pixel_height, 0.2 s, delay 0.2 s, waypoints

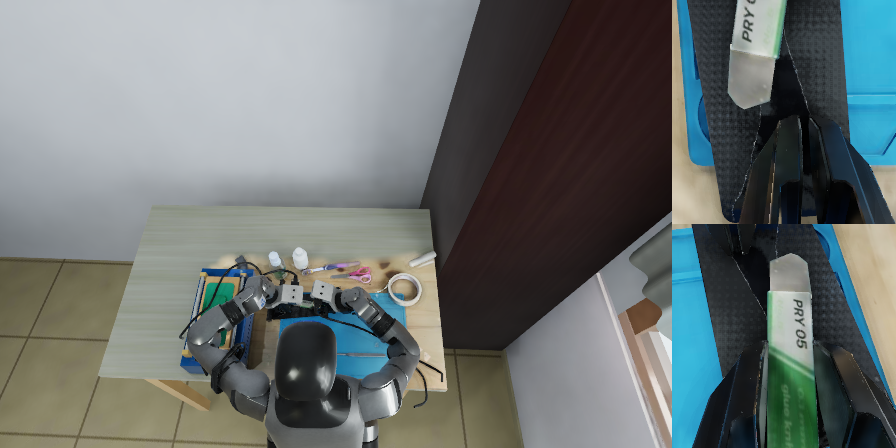R -69 1116 448, -76 63 14, 19 0 98, 21. L -142 1113 433, 37 93 -2, -4 0 -100, 4. Camera 1129, 0 84 55, 100 0 0

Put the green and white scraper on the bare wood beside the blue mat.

R315302032499501499490 L288311010498498501499
